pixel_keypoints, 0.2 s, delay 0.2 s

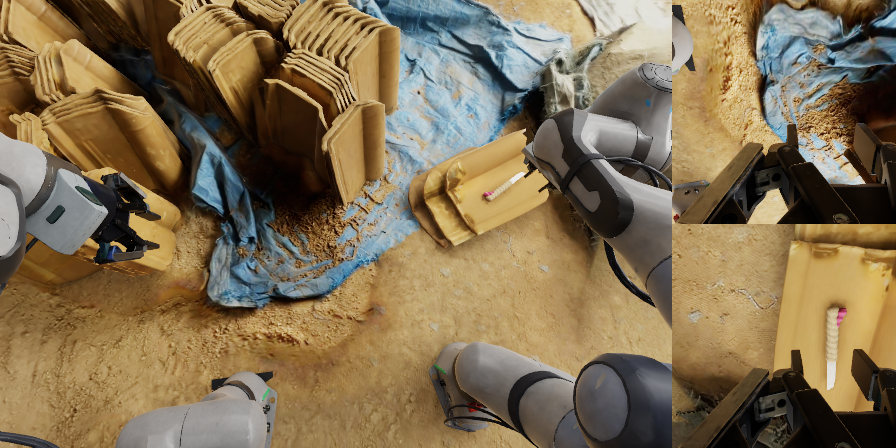R 488 -105 809, 3 32 95, -57 -78 28, 43. L -314 13 565, 17 28 95, -13 -95 30, 49. Camera 1015, 0 -30 -95

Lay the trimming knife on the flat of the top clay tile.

R728402498705454500685423499 L256478500318481501316542499
